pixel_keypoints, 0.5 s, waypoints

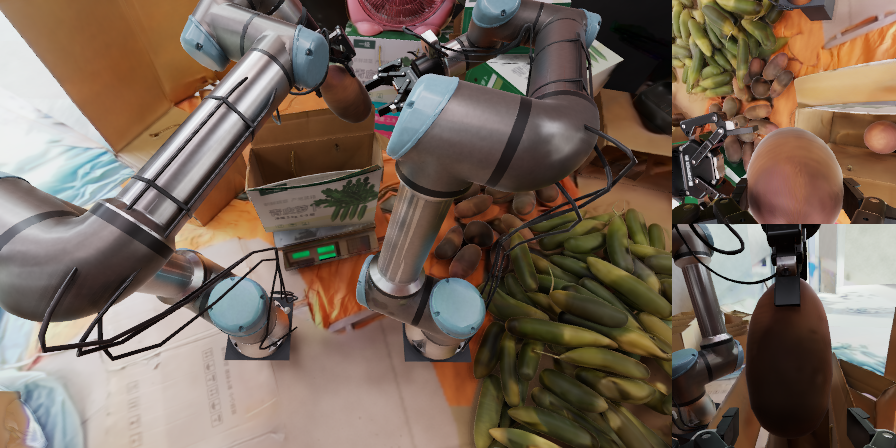R 82 -287 827, -90 41 14, -29 -81 52, 87. L 1 -302 763, 51 33 80, -84 37 38, 77. Camera 1128, -2 -47 -88

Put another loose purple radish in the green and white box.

R607253471564309475550273468 L466203452489280448512258467
